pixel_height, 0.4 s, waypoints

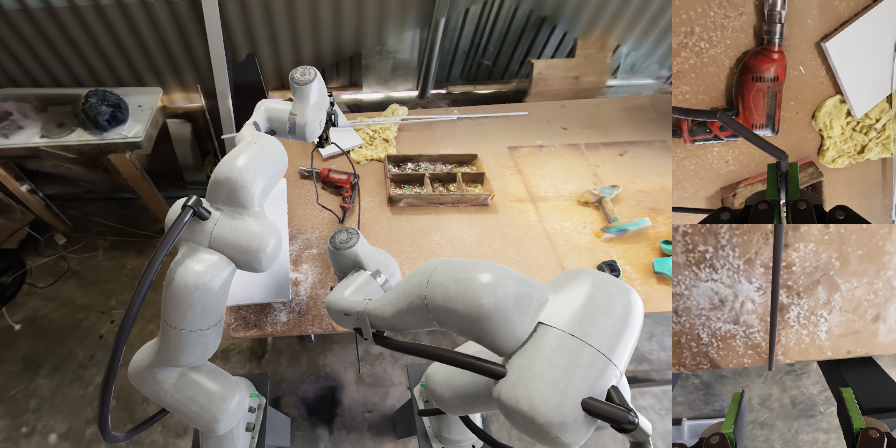R 43 987 368, 12 99 -4, 99 -12 7, 66. L -53 837 883, 11 94 32, 12 -33 93, 6. Camera 1112, -2 84 55, 100 3 0

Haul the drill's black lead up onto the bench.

R352304121496501503499 L327141274500501500494
